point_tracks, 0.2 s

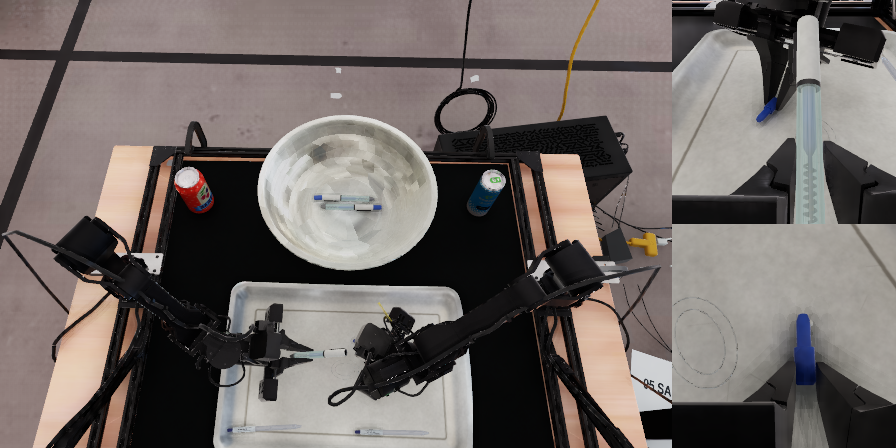R 67 262 992, -47 10 88, 48 -81 34, 11. L -57 259 928, 94 16 30, -2 91 -42, 13. Camera 1024, 0 -43 -90
0: (401.0, 356.2, 0.887)
1: (364.2, 354.2, 0.987)
2: (370.7, 341.2, 0.997)
10: (246.7, 350.1, 0.892)
11: (306.8, 363.5, 0.921)
12: (307.6, 346.2, 0.935)

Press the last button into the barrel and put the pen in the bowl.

0: (402.0, 355.3, 0.878)
1: (366.2, 351.0, 0.980)
2: (370.5, 342.4, 0.987)
10: (246.7, 350.1, 0.892)
11: (306.9, 360.0, 0.923)
12: (307.4, 349.7, 0.932)
